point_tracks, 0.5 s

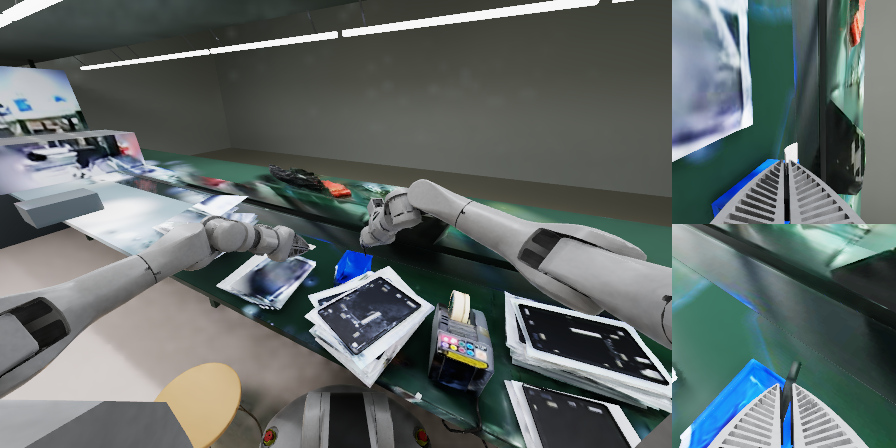R 109 77 897, -15 34 93, 98 -10 19, 8. L -105 81 843, 46 18 87, 30 -95 4, 1. Base. Camera 614, -1 -89 -45
0: (375.8, 235.0, 0.785)
1: (362.3, 245.5, 0.894)
2: (369.7, 244.6, 0.899)
10: (282.4, 243.7, 0.739)
11: (306.1, 244.7, 0.844)
12: (304.3, 250.5, 0.843)
base: (0.000, 0.000, 0.000)

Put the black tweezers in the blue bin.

0: (365.7, 240.1, 0.786)
1: (354.7, 251.2, 0.893)
2: (360.0, 250.5, 0.897)
10: (282.5, 243.7, 0.739)
11: (306.2, 244.9, 0.844)
12: (304.4, 250.5, 0.843)
